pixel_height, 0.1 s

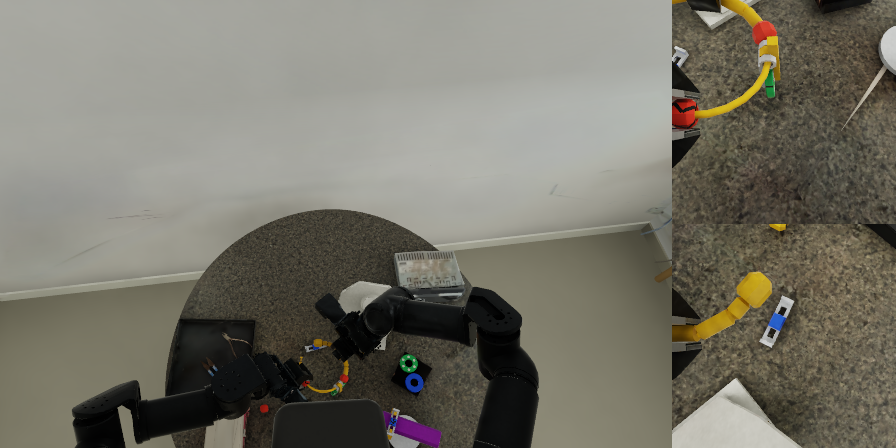R 25 1288 314, -20 98 2, 74 14 66, 12. L -75 1284 239, 31 94 12, -72 32 -62, 23. Camera 1388, 1 88 48, 100 -1 0

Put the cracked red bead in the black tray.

R339351102502485500488 L301377106498518504494
